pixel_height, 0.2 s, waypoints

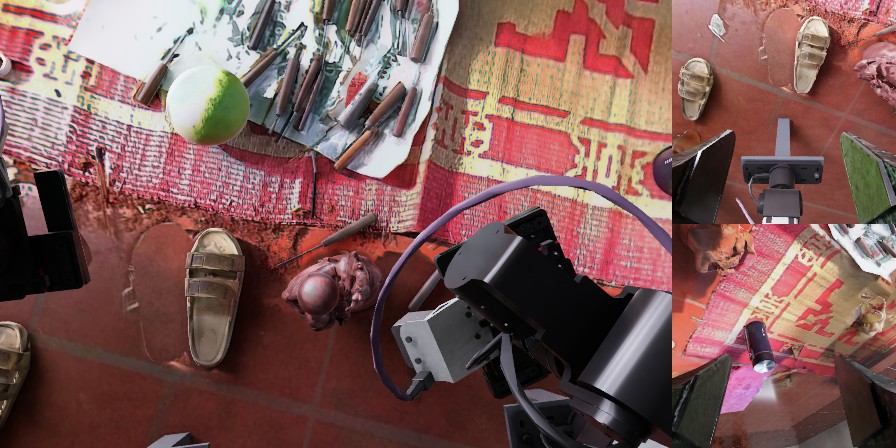R 181 595 44, -11 96 26, -41 -28 87, 87. L -287 582 59, -4 92 39, 99 0 11, 86. Camera 1090, 0 99 15, 100 0 0

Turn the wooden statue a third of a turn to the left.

R528308487483498507500 L035256509499500499501
